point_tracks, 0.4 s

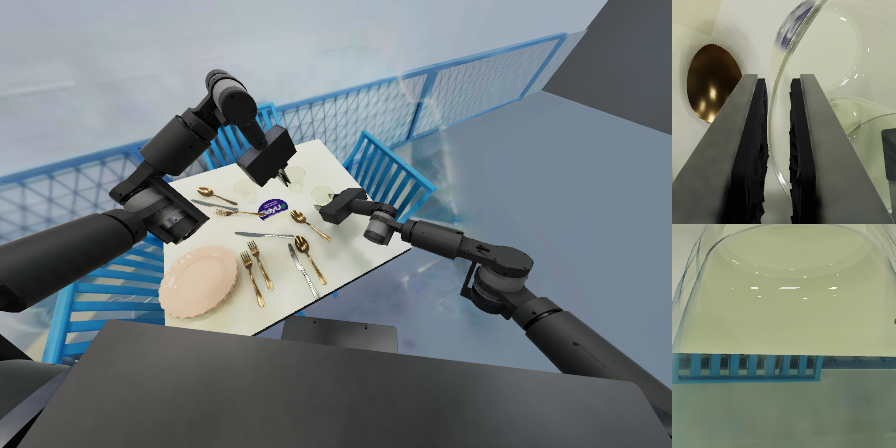R -46 -87 747, -62 -17 77, -68 60 -42, 71. L -172 -144 638, 16 40 90, 61 -76 23, 5. Base. Head 6 54. Camera 609, 0 -57 -82
0: (344.2, 204.9, 0.655)
1: (332.4, 195.9, 0.766)
2: (316.2, 208.5, 0.728)
10: (268.3, 155.7, 0.530)
11: (287.9, 178.8, 0.641)
12: (282.9, 184.1, 0.636)
base: (0.000, 0.000, 0.000)
head: (0.100, 0.950)

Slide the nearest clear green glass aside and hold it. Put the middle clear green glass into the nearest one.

0: (344.3, 205.2, 0.656)
1: (332.0, 196.6, 0.766)
2: (316.9, 208.4, 0.730)
10: (294.8, 157.1, 0.538)
11: (311.4, 181.7, 0.644)
12: (306.5, 185.2, 0.641)
base: (0.000, 0.000, 0.003)
head: (0.100, 0.947)
